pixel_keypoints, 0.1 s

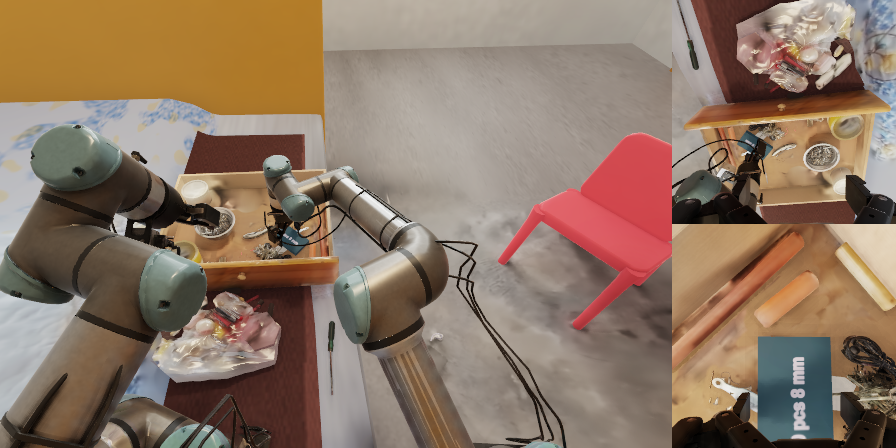R -160 43 1152, 0 65 76, -60 61 -52, 84. L -289 -1 671, 0 24 97, -100 -5 1, 87. Camera 1327, 1 -65 -76

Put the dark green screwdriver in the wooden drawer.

R448468460462494461442520466
